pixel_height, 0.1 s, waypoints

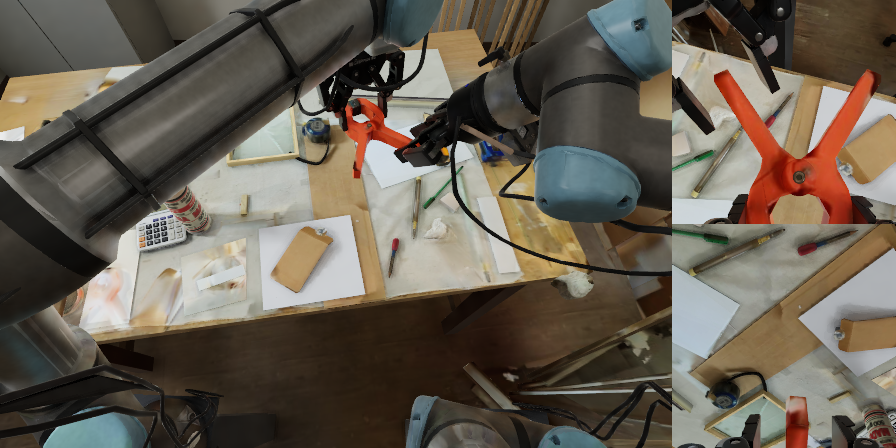R 111 456 383, -48 82 31, -55 0 -84, 50. L 37 457 439, 10 97 -24, -92 0 -39, 68. Camera 766, -2 89 46, 100 2 0

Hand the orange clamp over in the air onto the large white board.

R410144310500500500450 L363119308500500500460
